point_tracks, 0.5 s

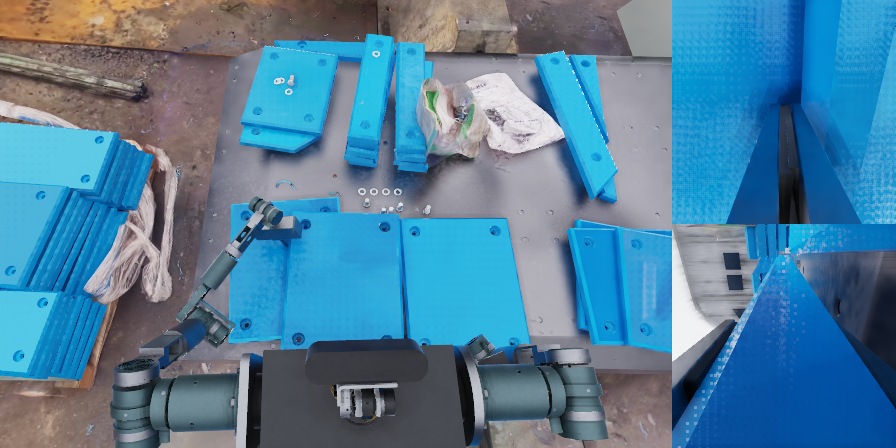R 191 375 1278, -6 -92 40, -1 40 92, 35. L -171 59 1413, 19 40 90, 98 -5 -19, 0. Camera 1396, 1 -36 -93
0: (402.3, 386.0, 1.230)
1: (398.7, 343.4, 1.252)
2: (396.1, 345.7, 1.303)
10: (275.0, 227.5, 1.306)
11: (289.0, 241.1, 1.411)
12: (283.4, 241.4, 1.415)

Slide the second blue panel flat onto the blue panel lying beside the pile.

0: (402.1, 386.1, 1.225)
1: (397.7, 344.1, 1.262)
2: (396.8, 344.9, 1.281)
10: (275.0, 227.4, 1.305)
11: (289.0, 241.0, 1.411)
12: (283.4, 241.3, 1.415)
